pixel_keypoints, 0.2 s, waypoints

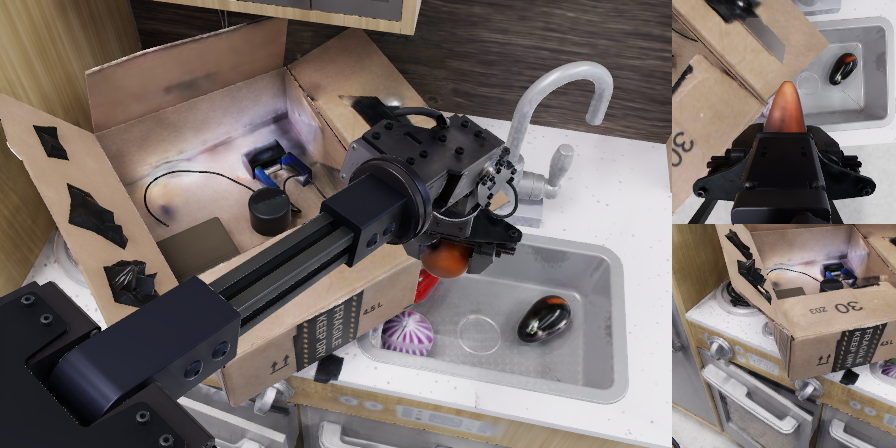R 89 19 558, 8 39 92, 96 22 -18, 39. Camera 624, 0 -60 -80

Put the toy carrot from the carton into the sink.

R697513509653599499678607512
